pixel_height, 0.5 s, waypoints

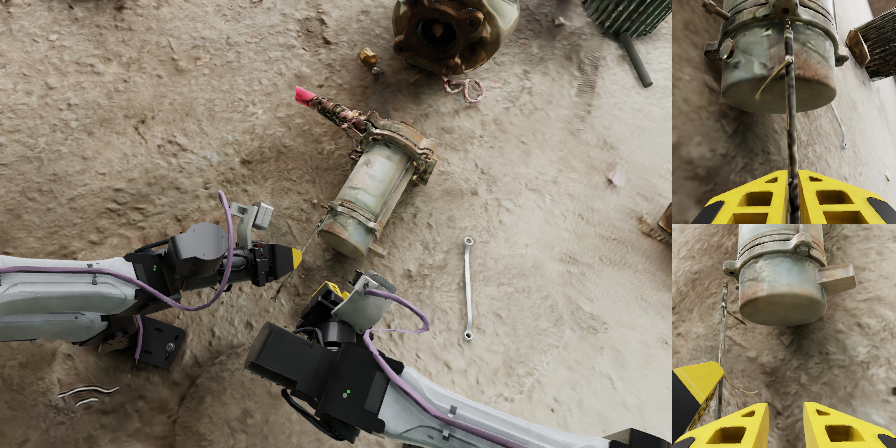R 56 595 137, 11 65 76, 83 36 -43, 17. L -15 653 219, 88 37 30, 46 -82 -34, 5. Camera 747, 8 91 40, 100 -9 0

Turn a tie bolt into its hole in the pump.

R338295152500500500501 L296254092500502500495
